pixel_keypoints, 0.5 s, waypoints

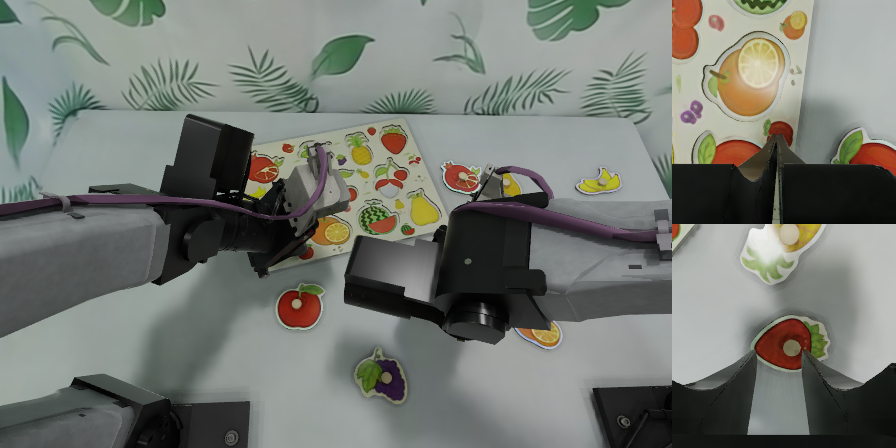R 132 93 493, 23 -1 97, 88 44 -20, 32. L -47 33 531, 65 9 75, 37 83 -42, 0. Camera 512, 2 -46 -89

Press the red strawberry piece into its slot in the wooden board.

R608646530585596523626627519 L394524511469544511464527512
